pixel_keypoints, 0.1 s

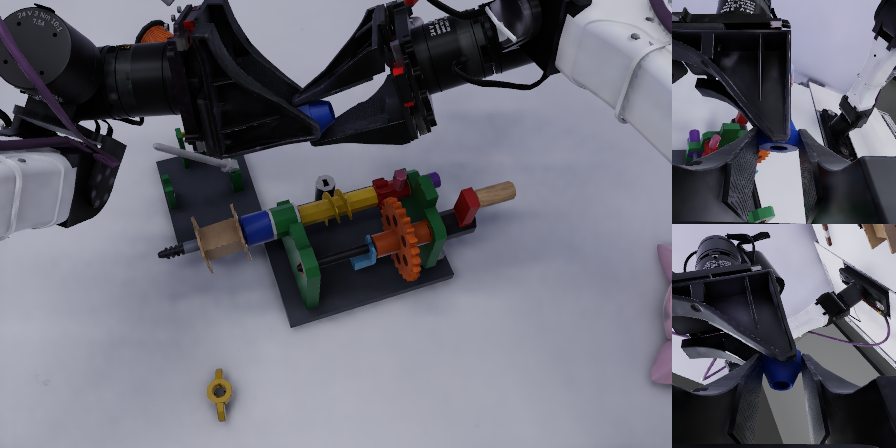R -15 -91 556, -94 26 23, 34 78 53, 30. L -25 -90 550, 100 -5 -8, -4 57 -82, 30. Camera 706, 5 -47 -88

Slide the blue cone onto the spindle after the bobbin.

R624266500466281493495384508 L325346500468341523470325478
